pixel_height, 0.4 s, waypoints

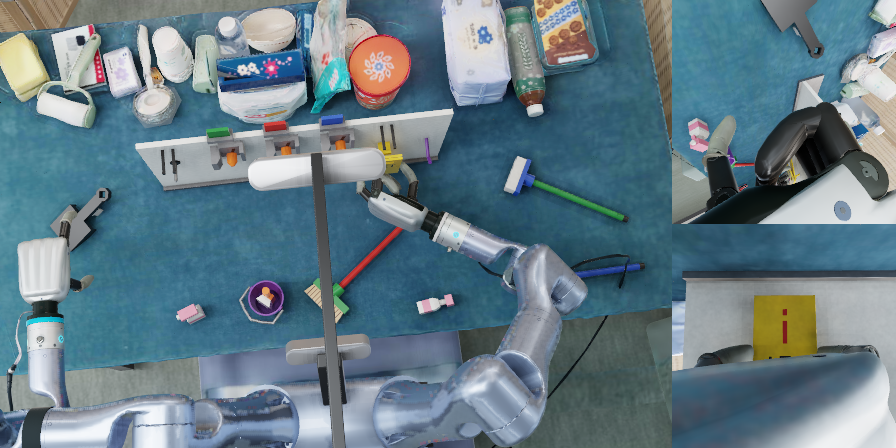R 93 1497 460, -11 44 89, -99 0 -12, 57, tips -11 85 128, -21 136 146, -32 79 99, -43 85 79, -59 88 69. L -446 1421 292, 45 75 48, -18 -45 88, 105, tips 19 66 141, 27 161 141, 27 81 76, 46 85 70, 60 86 57. Camera 1591, 0 97 23, 100 0 0

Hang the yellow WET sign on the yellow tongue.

R384159093499500500454t500500500i500500500
